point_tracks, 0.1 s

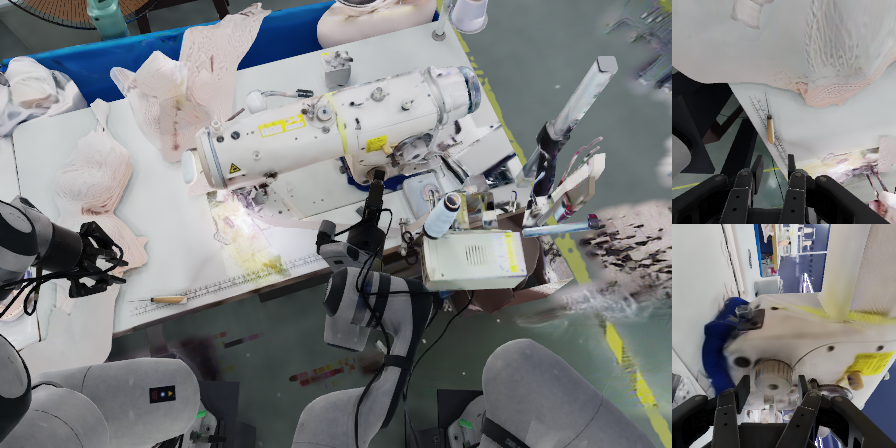R 87 -89 1181, 21 -90 39, 5 -39 -92, 57. L -396 87 1045, 44 34 83, 1 -93 37, 30. Camera 1139, 2 -37 -93
0: (367.4, 233.7, 1.135)
1: (376.2, 189.4, 1.217)
2: (380.5, 172.3, 1.146)
10: (64.3, 252.2, 0.945)
11: (121.2, 258.6, 1.054)
12: (117.0, 285.1, 1.035)

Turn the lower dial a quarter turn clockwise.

0: (367.8, 232.1, 1.136)
1: (376.4, 188.0, 1.218)
2: (380.7, 170.8, 1.147)
10: (64.3, 252.3, 0.945)
11: (121.2, 258.6, 1.054)
12: (117.0, 285.1, 1.035)
